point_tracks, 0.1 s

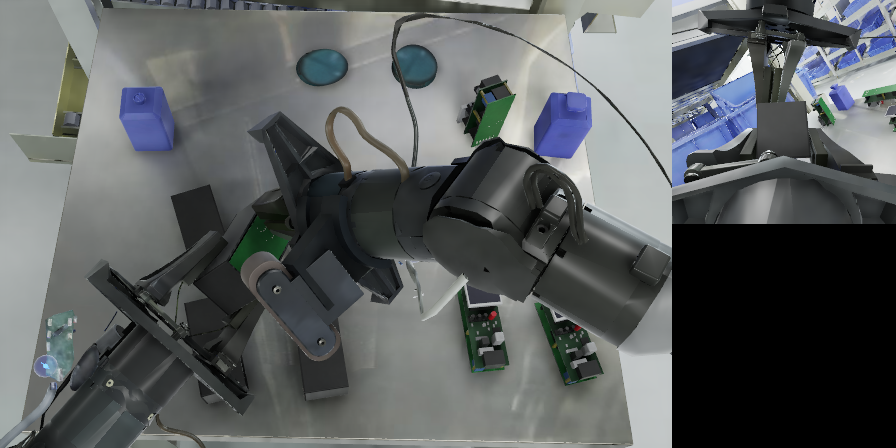R -46 -9 551, -60 -2 80, 53 74 41, 0. L -82 39 565, 61 -72 33, 64 69 33, 41. Camera 712, 2 -41 -91
0: (375.2, 213.9, 0.455)
1: (270.4, 203.6, 0.547)
2: (284.7, 222.6, 0.555)
10: (128.6, 390.5, 0.526)
11: (259.3, 296.9, 0.576)
12: (207.8, 246.4, 0.555)

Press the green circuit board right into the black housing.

0: (364.3, 220.7, 0.460)
1: (260.0, 208.1, 0.550)
2: (274.1, 227.0, 0.559)
10: (128.6, 390.5, 0.526)
11: (242.4, 280.3, 0.569)
12: (225.4, 263.7, 0.562)
